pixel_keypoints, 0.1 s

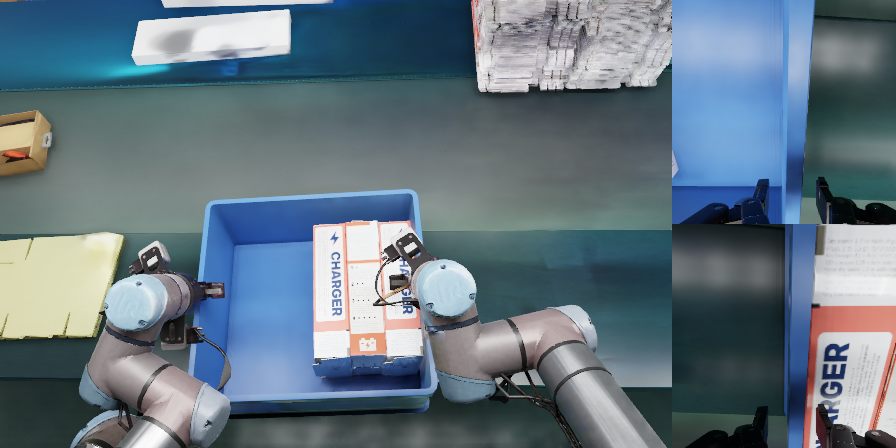R 168 104 1028, 6 5 100, -100 5 6, 42. L -264 127 1057, 6 5 100, -100 6 6, 41. Camera 1160, -8 -46 -88

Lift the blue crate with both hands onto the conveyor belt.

R595587501594581502581581499 L345604501361597500371597502
